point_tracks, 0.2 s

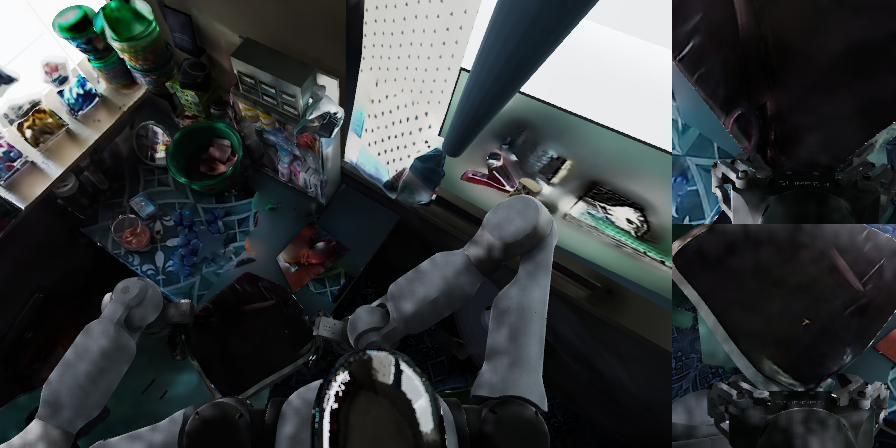R -78 304 1162, -51 28 81, 16 -90 41, 102. L -365 286 1173, 12 42 90, 2 91 -42, 102. Camera 1269, -1 -42 -91
0: (328.9, 339.3, 1.065)
1: (301.1, 367.5, 1.137)
2: (310.0, 319.5, 1.187)
10: (173.5, 325.0, 1.065)
11: (191.5, 359.4, 1.147)
12: (196.9, 311.8, 1.199)

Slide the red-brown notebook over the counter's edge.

0: (334.1, 339.2, 1.061)
1: (305.9, 367.4, 1.133)
2: (314.6, 319.3, 1.183)
10: (168.4, 323.5, 1.057)
11: (186.8, 358.2, 1.139)
12: (192.2, 310.2, 1.190)
